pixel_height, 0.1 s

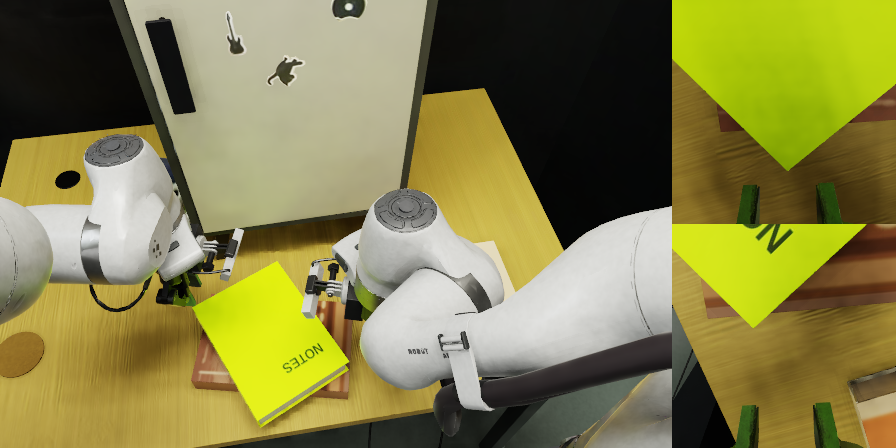R 60 813 368, -5 100 0, 12 0 99, 32. L -246 811 454, 5 100 0, -11 0 -99, 33. Camera 954, 0 81 59, 100 0 0

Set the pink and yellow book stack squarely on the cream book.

R367343140500504500499 L185290143499504500501
